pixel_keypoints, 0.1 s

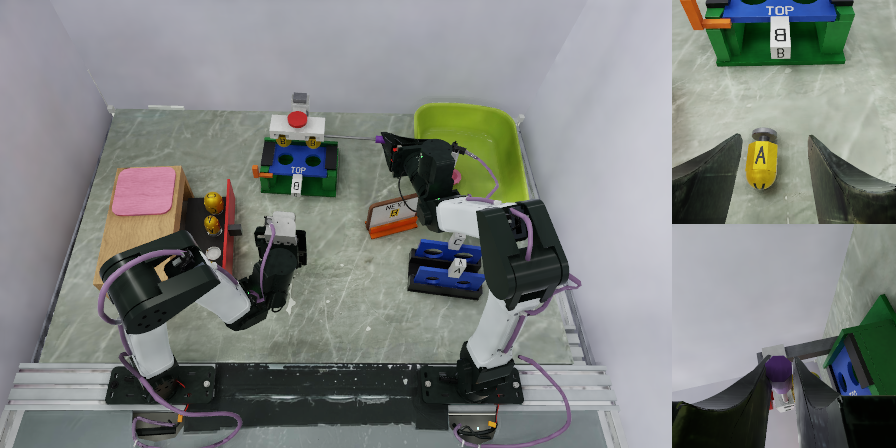R 117 -191 1009, -21 -72 66, -5 69 73, 16. L -109 20 996, 7 -76 65, 100 8 -2, 53. Camera 946, 4 -51 -86

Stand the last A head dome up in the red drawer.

R568424500553365503551381498 L438596501461529503428526500
